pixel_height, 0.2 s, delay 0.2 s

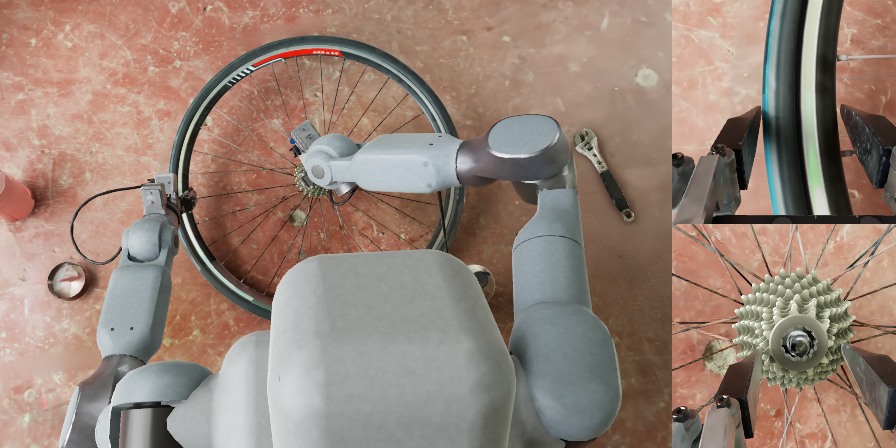R -40 1291 516, -11 95 30, 80 -10 60, 53. L -365 1359 502, -5 77 64, 100 1 7, 52. Camera 1432, 0 96 29, 100 0 0

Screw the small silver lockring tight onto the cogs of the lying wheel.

R317169185500500500508 L178192089499499500524
